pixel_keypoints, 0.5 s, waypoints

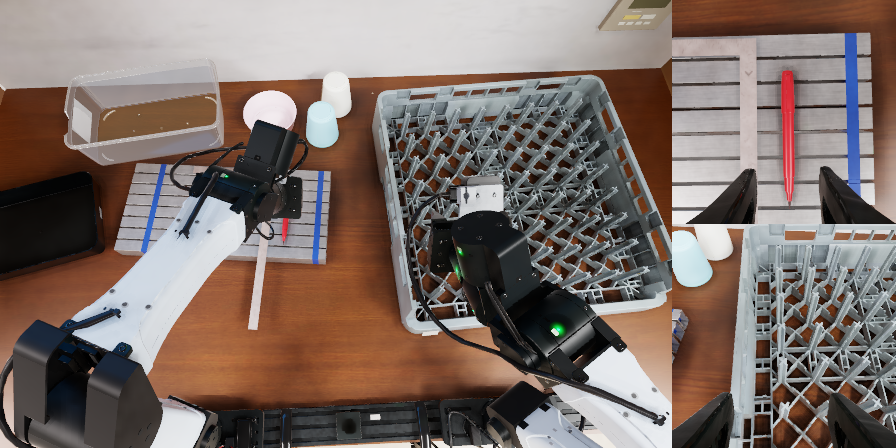R 172 -10 600, -4 -52 85, 100 -5 1, 47. L -103 -50 711, 2 -9 100, 100 5 -1, 32. Camera 795, 0 -37 -93

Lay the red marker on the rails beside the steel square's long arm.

R641564500590492500638488500 L429457487458454489426452489
